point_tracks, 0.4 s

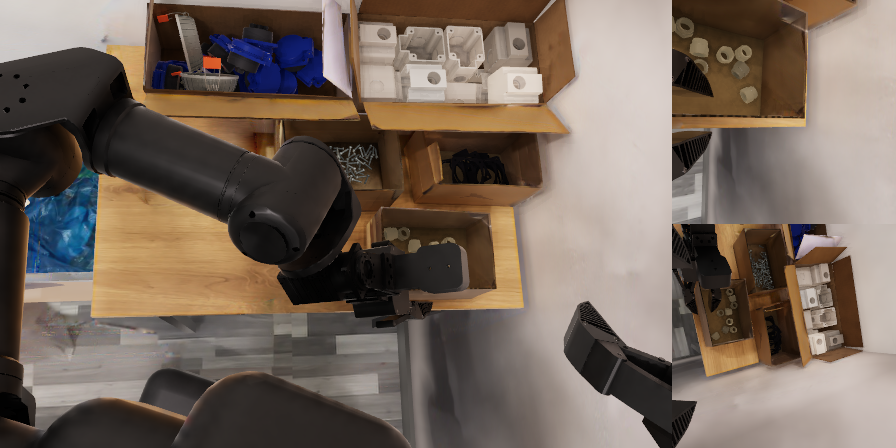R 229 72 464, -5 -35 93, 98 18 12, 94. L 115 92 816, 52 17 84, 4 97 -22, 29. Camera 865, 15 -22 -96
0: (735.4, 418.7, 0.352)
1: (562.6, 305.0, 0.457)
2: (697.8, 328.8, 0.471)
10: (379.6, 283.1, 0.716)
11: (421.1, 309.2, 0.811)
12: (418.7, 273.2, 0.822)

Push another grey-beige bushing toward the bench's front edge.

0: (735.9, 418.8, 0.352)
1: (563.3, 305.1, 0.457)
2: (697.5, 328.8, 0.471)
10: (372.2, 279.5, 0.683)
11: (416.3, 313.1, 0.777)
12: (413.2, 263.8, 0.791)
